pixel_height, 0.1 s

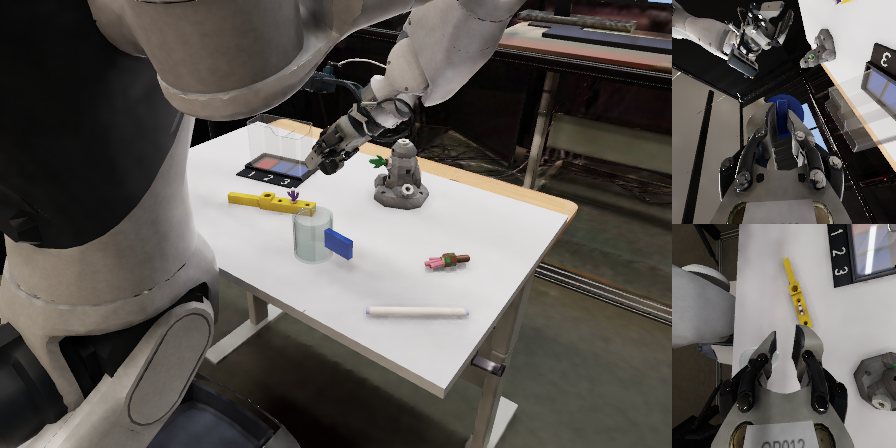R -37 375 801, -68 70 21, 53 28 80, 21. L -188 310 932, 96 8 -26, 6 89 46, 12. Camera 490, 0 53 85, 100 0 0

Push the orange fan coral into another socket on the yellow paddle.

R317158131493510504501 L251097191502498501488
